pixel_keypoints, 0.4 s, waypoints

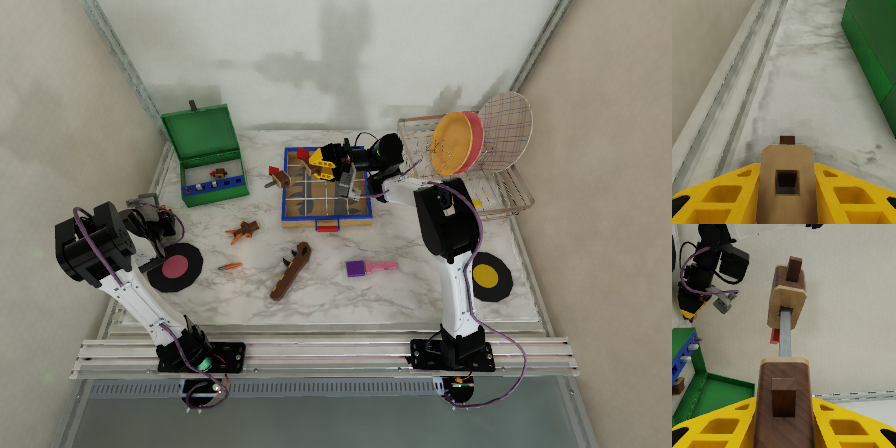R -55 -146 785, -97 12 -19, 11 -52 -85, 22. L -531 -35 977, -16 -55 82, 98 -14 10, 22. Camera 854, 2 -51 -86

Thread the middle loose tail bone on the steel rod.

R533421491485429478486418510 L311496421334463430328465436
